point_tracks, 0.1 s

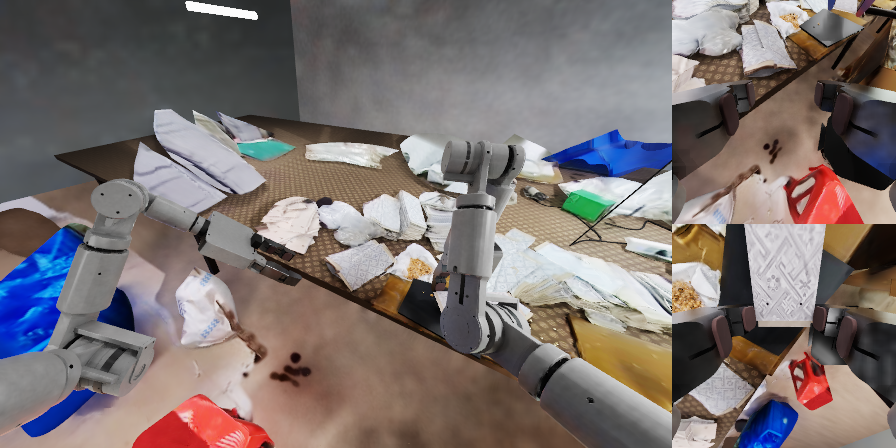R 331 243 702, -1 81 58, -5 58 -81, 84. L -140 142 746, 69 45 57, 29 54 -79, 102. Base. Camera 685, 0 -82 -58
0: (456.1, 276.4, 0.632)
1: (438.3, 289.4, 0.744)
2: (449.8, 318.5, 0.660)
10: (260.8, 253.5, 0.678)
11: (295.8, 281.3, 0.698)
12: (290.5, 255.4, 0.794)
base: (0.000, 0.000, 0.000)

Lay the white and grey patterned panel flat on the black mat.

0: (434.9, 276.2, 0.641)
1: (419.9, 289.3, 0.752)
2: (430.5, 317.7, 0.669)
10: (272.2, 265.3, 0.685)
11: (309.1, 290.3, 0.694)
12: (304.2, 262.7, 0.792)
base: (0.000, 0.000, -0.001)
